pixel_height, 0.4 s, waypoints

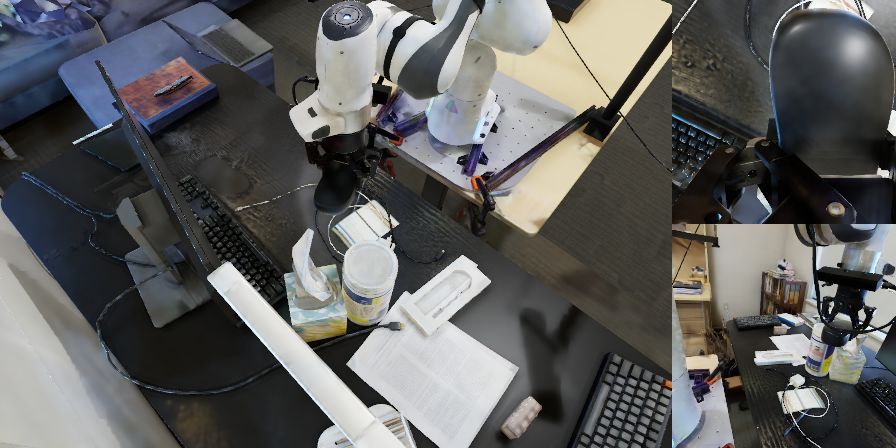R 11 692 535, -1 100 -1, 95 1 -31, 66. Camera 951, 0 85 53, 100 0 0

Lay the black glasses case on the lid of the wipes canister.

R373238271501459499461
